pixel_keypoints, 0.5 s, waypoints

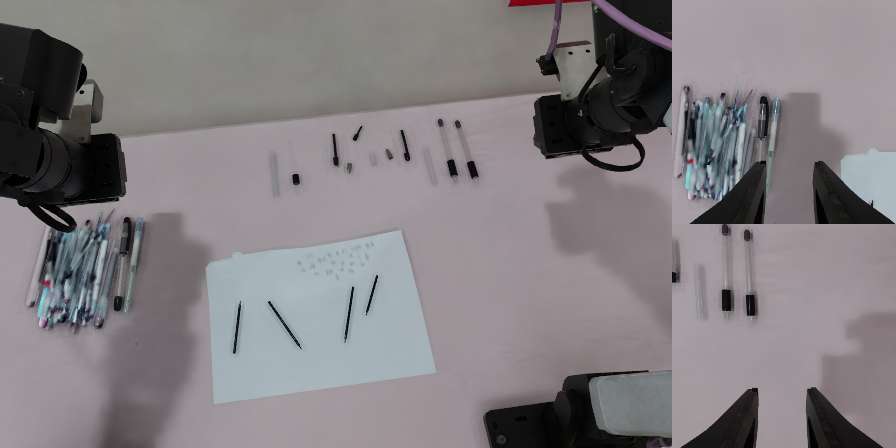R 276 -110 640, -2 5 100, 99 -12 3, 24. L -278 -52 590, -8 3 100, 99 -12 8, 24. Camera 709, 2 -43 -90

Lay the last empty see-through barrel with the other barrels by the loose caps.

R771320484696359485732353488 L217413499288433499247439499
